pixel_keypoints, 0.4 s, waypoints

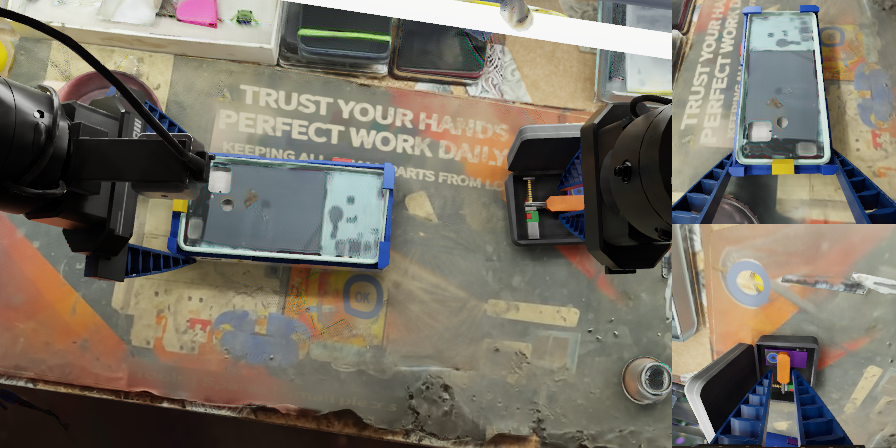R 189 -18 780, -16 7 98, 4 100 -7, 20. L -125 -16 792, 62 19 76, -7 98 -19, 88. Camera 789, 0 -19 -98

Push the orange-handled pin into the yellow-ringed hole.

R797444504729450502730486504 L231414499344552501356386498
